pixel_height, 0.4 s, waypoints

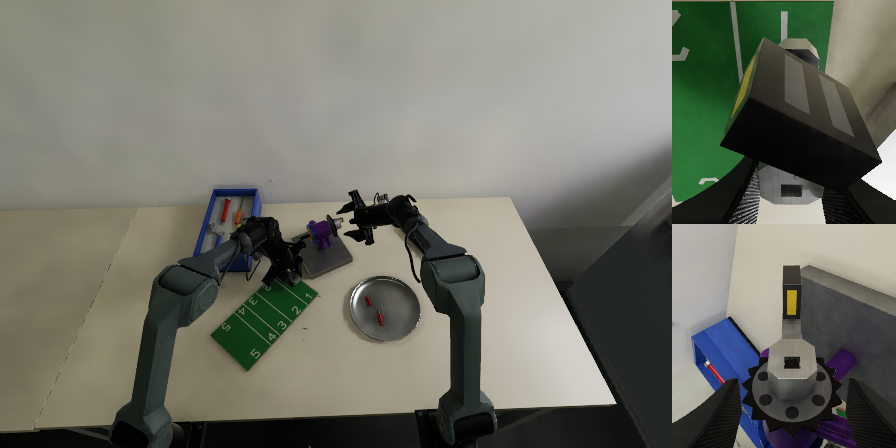R 24 758 642, -62 66 41, 33 70 -63, 60. L -128 849 505, 26 96 -7, 62 -11 78, 32. Camera 895, 0 77 64, 100 0 0

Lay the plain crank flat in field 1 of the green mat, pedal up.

R345223137500500500499 L294280044497501500468
